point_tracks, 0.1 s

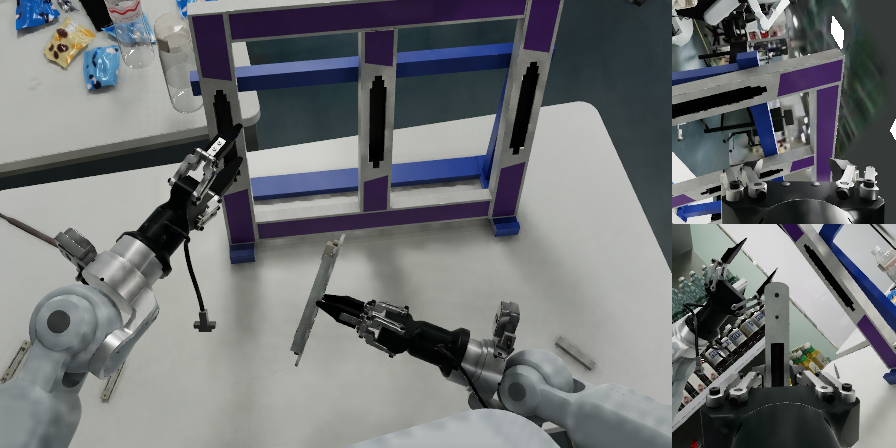R -13 103 1072, -93 -36 5, 14 -24 96, 27. L -122 -97 1010, 54 -73 42, 9 -45 -89, 74. Camera 1158, 0 -54 -84
0: (411.2, 335.7, 1.066)
1: (323.2, 308.1, 1.049)
2: (328.7, 296.3, 1.094)
10: (177.5, 215.8, 0.959)
11: (236.8, 124.5, 0.968)
12: (238.0, 165.2, 1.052)

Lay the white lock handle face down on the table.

0: (428.4, 347.6, 1.086)
1: (343.5, 322.5, 1.067)
2: (343.2, 317.7, 1.087)
10: (171.8, 262.7, 0.988)
11: (239.2, 180.7, 0.983)
12: (238.6, 208.8, 1.072)
